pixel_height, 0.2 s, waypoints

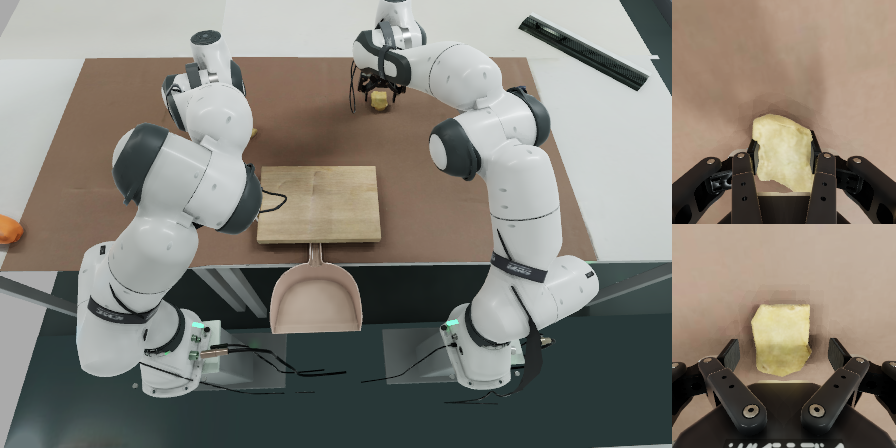R 164 901 887, 1 100 -1, 100 -1 -5, 88. L -285 908 739, 0 100 0, 18 0 98, 48. Camera 920, 2 90 43, 100 -2 0

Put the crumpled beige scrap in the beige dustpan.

R379101012501500500499 L238135014500500500460
